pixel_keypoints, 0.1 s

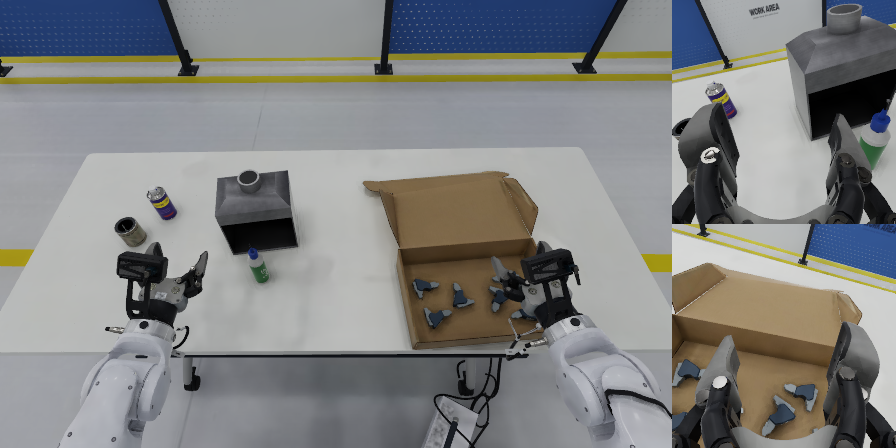R 332 55 680, -19 -71 68, 96 -29 -4, 78. L -288 51 693, 8 -79 60, 99 15 8, 79. Camera 774, -2 -58 -81

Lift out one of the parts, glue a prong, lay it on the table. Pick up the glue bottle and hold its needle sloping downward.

R714628492649566502686542509 L333637510380554509332543514
